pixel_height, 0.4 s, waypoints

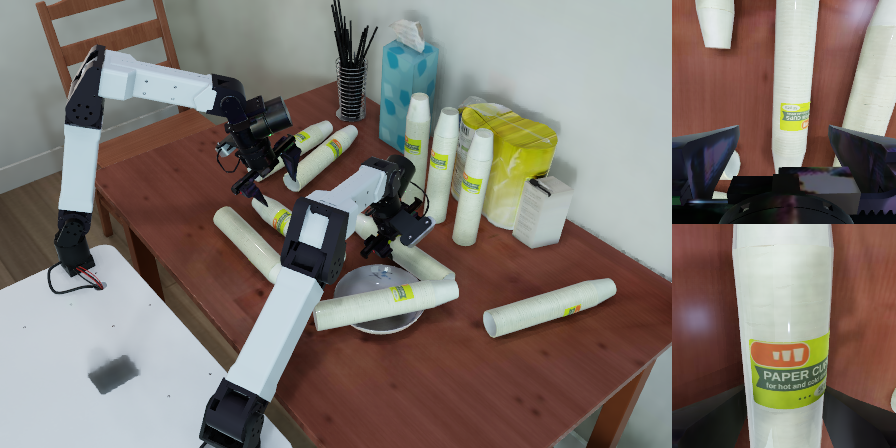R 129 961 1077, 24 95 20, 72 -31 62, 46. L -119 853 1138, 31 94 12, -68 31 -67, 79. Camera 988, 0 64 77, 100 0 0

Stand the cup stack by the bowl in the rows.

R400226075510502494482 L279190135500500500501
